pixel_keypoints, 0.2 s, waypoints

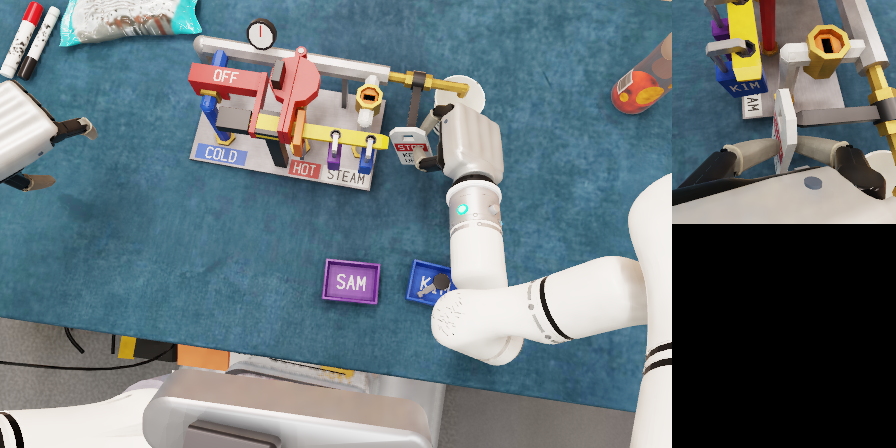R 116 -114 688, -60 -6 80, 30 -94 15, 7, tips -4 81 122, -2 114 128, -9 86 77, -27 85 72, -46 91 69. L -334 -84 602, 15 8 98, 70 -71 -5, 68, tips -2 54 136, -1 141 144, 10 86 85, 28 87 81, 46 93 78. Camera 755, -1 -22 -97

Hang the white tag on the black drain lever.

R654363501581383502585364500t500500500i500500500 L152360500260358500208440500t500500500i500500500
